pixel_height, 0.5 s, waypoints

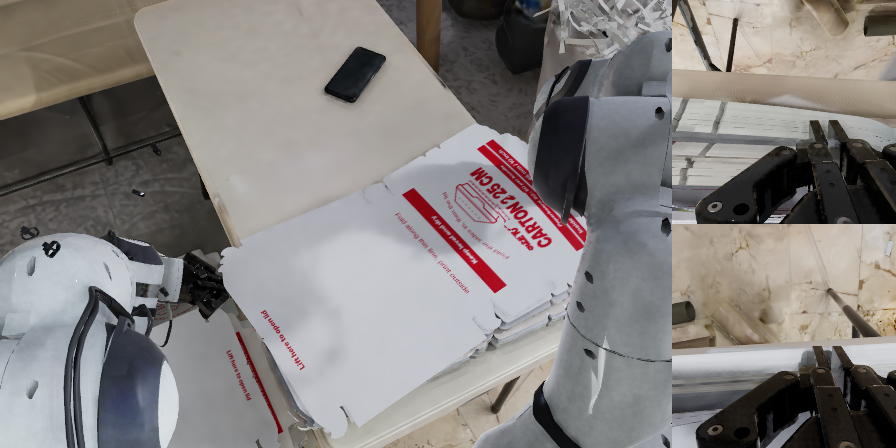R 463 961 694, -2 100 -1, 39 0 -92, 10. L -186 985 507, 62 74 27, -46 6 89, 10. Camera 1019, 0 84 55, 100 0 0

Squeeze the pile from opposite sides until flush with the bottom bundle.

R587179100499513498499 L206290063494493502499
